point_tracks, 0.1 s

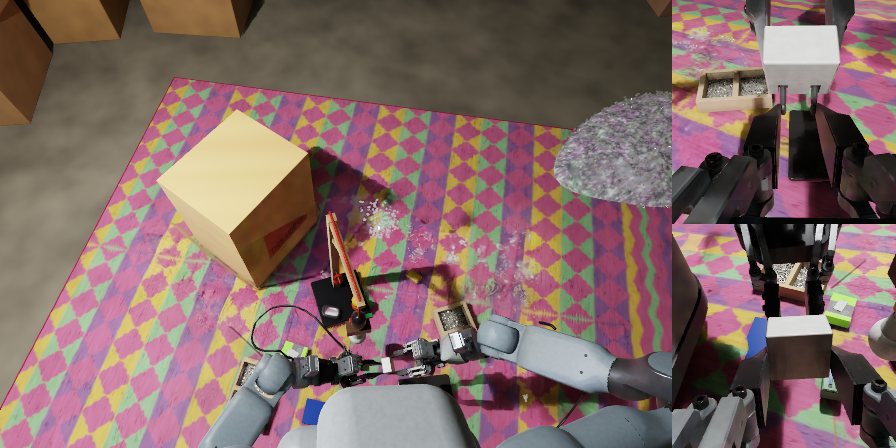R 144 376 1150, -81 37 46, -12 -86 49, 38. L 121 391 1169, 92 8 38, 13 86 -50, 22. Camera 1476, -2 -48 -88
0: (431.5, 355.0, 1.095)
1: (392.4, 377.0, 1.136)
2: (388.5, 354.7, 1.164)
10: (339.8, 370.9, 1.124)
11: (382.1, 376.8, 1.159)
12: (379.3, 360.8, 1.180)

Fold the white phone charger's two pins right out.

0: (427.2, 353.5, 1.077)
1: (390.4, 368.8, 1.140)
2: (389.0, 361.0, 1.150)
10: (342.5, 368.3, 1.104)
11: (381.0, 371.7, 1.159)
12: (379.7, 364.1, 1.169)
